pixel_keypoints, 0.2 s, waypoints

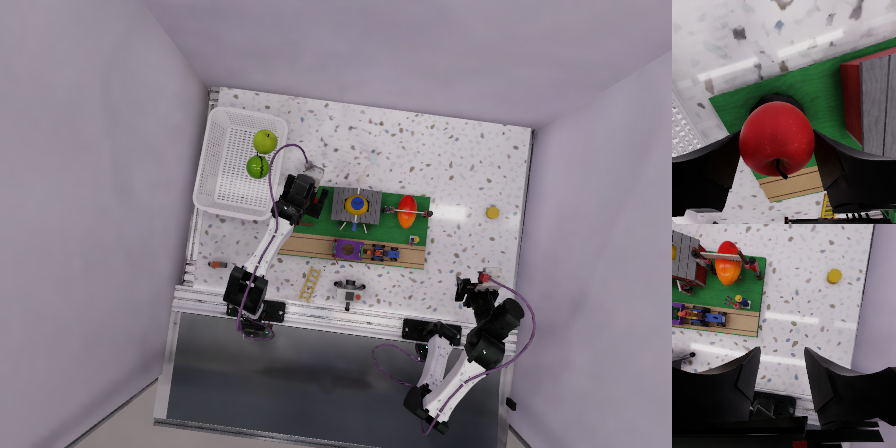R 385 161 1185, -2 -72 69, 100 -2 1, 56. L -104 -78 1379, 17 -34 93, 92 38 -3, 87. Camera 1429, -1 -4 -100

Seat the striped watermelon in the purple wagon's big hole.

R644638500622584500645583500 L457485468482475469453456469
